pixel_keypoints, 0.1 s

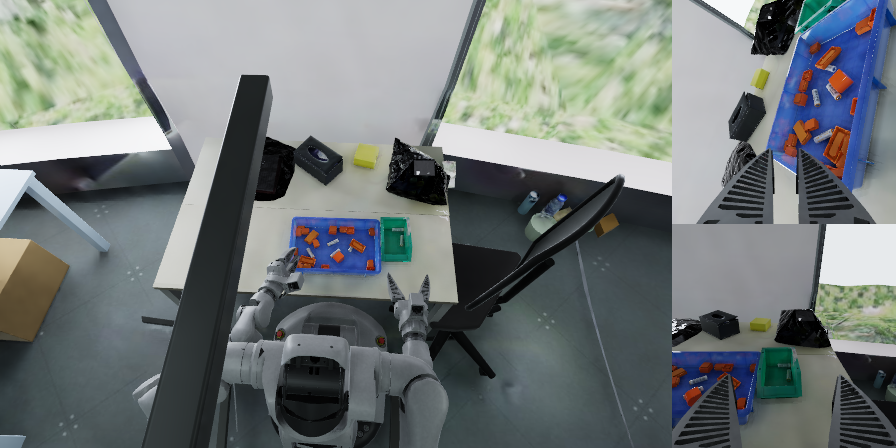R 243 181 1227, 7 -62 78, 100 6 -5, 119. L -155 112 1348, 26 -48 84, 25 87 42, 28. Camera 1361, 1 -52 -86

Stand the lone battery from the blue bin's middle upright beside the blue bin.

R574621500552577500589581500 L451559511463541511464528513
